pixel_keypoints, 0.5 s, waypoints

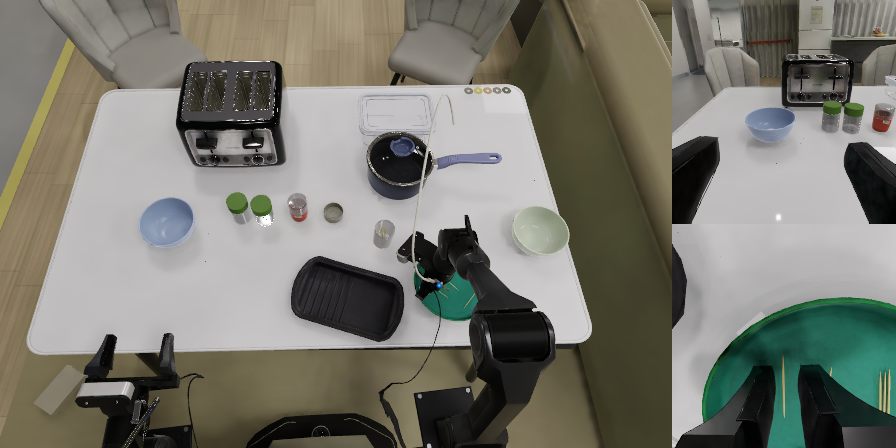R 227 135 999, -1 46 89, 64 -68 36, 14. L -357 214 776, -4 -86 51, 100 -1 7, 82. Camera 975, 1 -45 -89

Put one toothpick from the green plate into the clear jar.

R607563510592596512598584509 L291782500333674500276677500
